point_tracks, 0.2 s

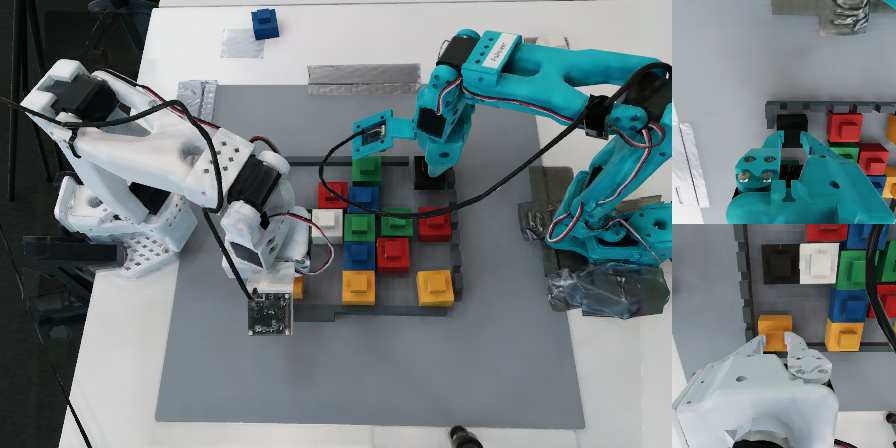R -42 45 541, 4 45 89, 100 1 -5, 15. L 103 -73 596, 4 42 91, -2 91 -42, 15. Camera 547, -3 -44 -90
0: (276.2, 212.6, 0.434)
1: (275.0, 270.7, 0.542)
2: (310.9, 271.1, 0.541)
10: (450.1, 82.1, 0.487)
11: (434.1, 169.5, 0.589)
12: (432.5, 141.4, 0.603)

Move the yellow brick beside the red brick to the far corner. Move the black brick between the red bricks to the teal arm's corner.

0: (274.0, 218.9, 0.441)
1: (280.7, 275.4, 0.548)
2: (301.1, 275.6, 0.547)
10: (449.9, 86.4, 0.495)
11: (433.8, 166.0, 0.599)
12: (433.0, 150.0, 0.608)
